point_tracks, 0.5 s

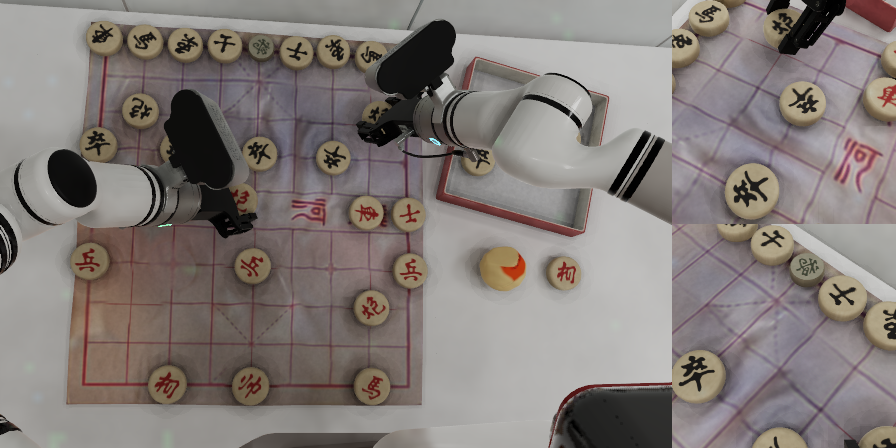R 59 -141 873, -38 -17 91, 74 -64 19, 45. L -122 -30 828, 28 -2 96, 42 90 -10, 45. Camera 870, 11 -17 -98
0: (426.7, 118.1, 0.763)
1: (362.3, 131.5, 0.866)
2: (398.8, 101.2, 0.879)
10: (190.9, 198.0, 0.712)
11: (248.4, 223.3, 0.824)
12: (227.2, 176.8, 0.831)

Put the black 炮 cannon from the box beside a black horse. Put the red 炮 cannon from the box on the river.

0: (418.4, 122.8, 0.780)
1: (357.4, 133.5, 0.883)
2: (390.2, 106.9, 0.895)
10: (186.2, 204.9, 0.730)
11: (242.3, 226.7, 0.842)
12: (223.5, 185.6, 0.849)
